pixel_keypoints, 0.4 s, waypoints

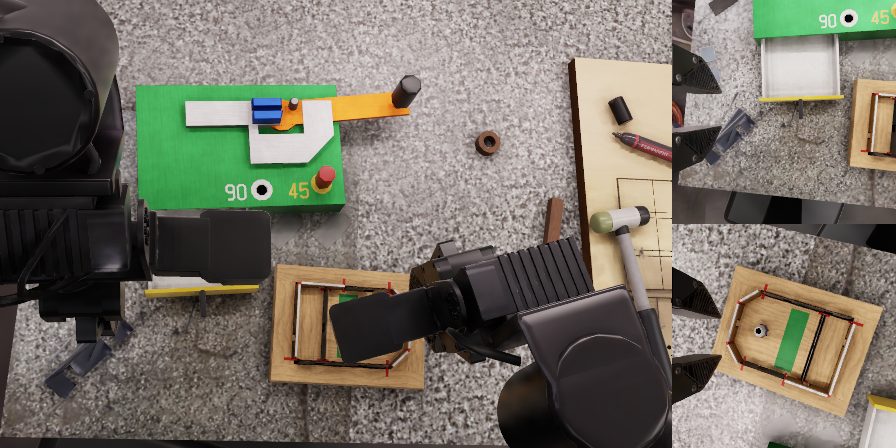R 93 85 836, -13 16 98, -25 -96 12, 33. L -201 59 721, -17 23 96, 4 97 -23, 30. Camera 866, 18 -23 -96

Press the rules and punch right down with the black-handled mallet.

R704606512680626518646559507 L254565500269648499270556501
